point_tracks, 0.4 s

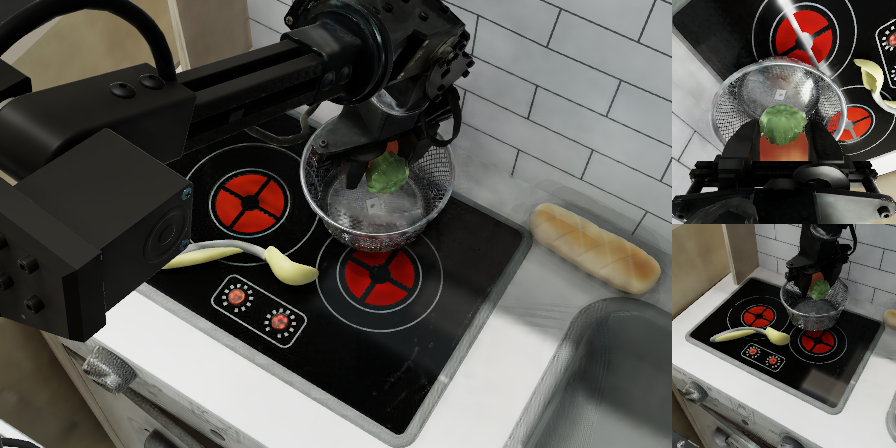R 27 -47 639, -11 35 93, -90 37 -24, 37. Camera 606, 0 -50 -86
0: (406.9, 67.0, 0.527)
1: (412.1, 140.9, 0.646)
2: (338.1, 170.4, 0.632)

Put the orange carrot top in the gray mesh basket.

0: (405.6, 88.0, 0.549)
1: (389.4, 163.4, 0.663)
2: (364.0, 173.4, 0.659)
